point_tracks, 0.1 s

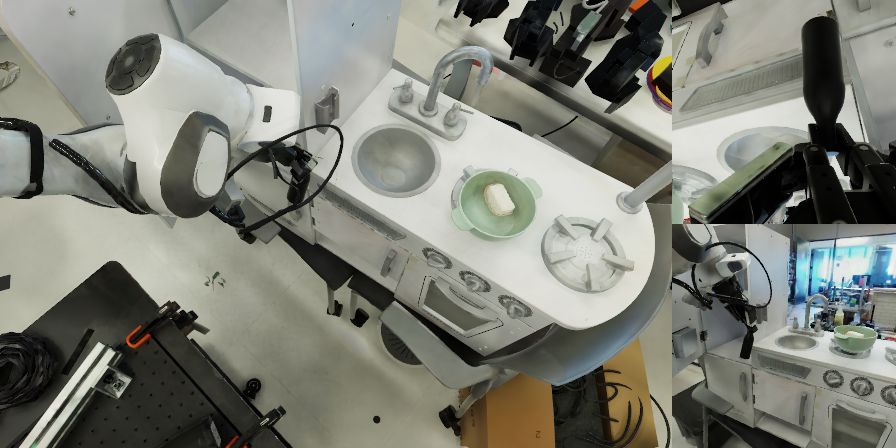R -48 -104 713, 42 14 90, -56 -74 38, 15. Camera 937, 0 -42 -91
0: (265.8, 137.5, 0.605)
1: (312.7, 168.1, 0.706)
2: (301.4, 153.6, 0.719)

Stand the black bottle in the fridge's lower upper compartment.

0: (245.2, 135.8, 0.642)
1: (285.7, 153.4, 0.753)
2: (277.5, 147.1, 0.758)
